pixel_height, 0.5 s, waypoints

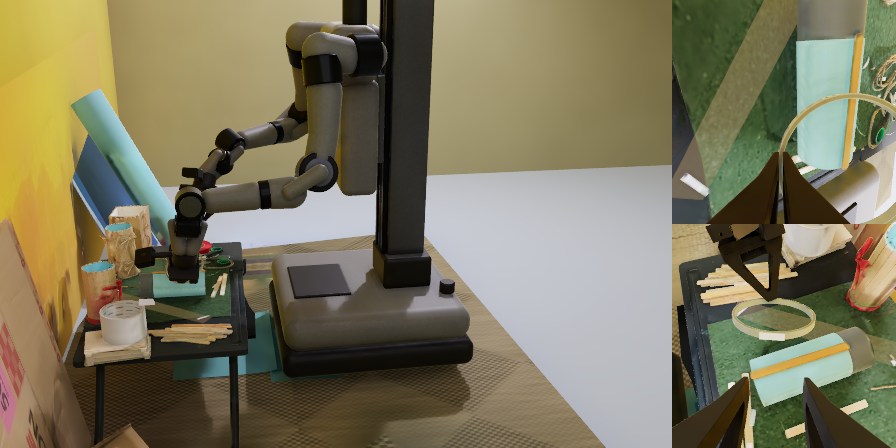R -357 637 1758, -14 65 -75, -98 0 18, 34. L -367 731 1616, -23 80 55, -9 -58 81, 2. Base. Camera 820, 0 34 94, 100 0 0

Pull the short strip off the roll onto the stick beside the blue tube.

R193228173500500500499 L181278092504496497498 B500500501
